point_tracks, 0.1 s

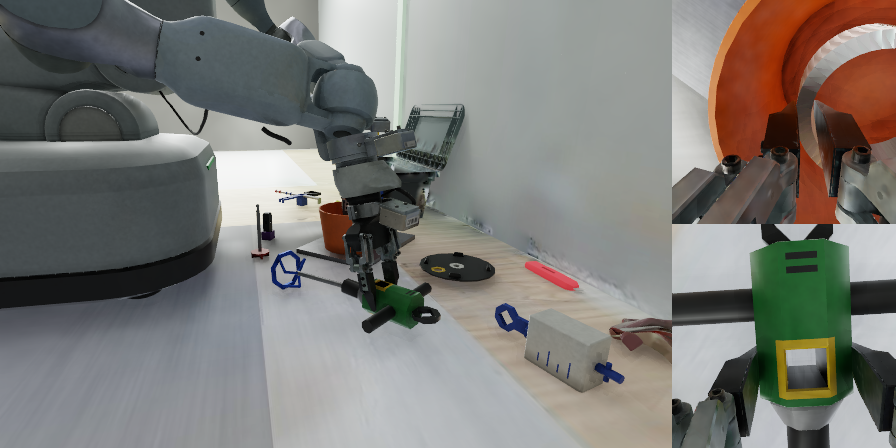R 71 112 616, 19 98 10, -65 20 -73, 50. L 24 -16 987, -2 91 42, 5 42 -91, 11. Camera 331, 0 -96 -27
0: (368.6, 220.4, 0.604)
1: (395.8, 290.8, 0.641)
2: (369.3, 306.4, 0.590)
10: (347.5, 169.7, 0.937)
11: (346.5, 220.2, 0.973)
12: (345.7, 215.0, 1.001)

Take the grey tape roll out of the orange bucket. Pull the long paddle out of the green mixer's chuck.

0: (365.5, 194.4, 0.600)
1: (390.8, 268.5, 0.624)
2: (380.7, 275.1, 0.602)
10: (348.3, 150.5, 0.931)
11: (347.7, 202.0, 0.965)
12: (347.1, 199.4, 0.984)
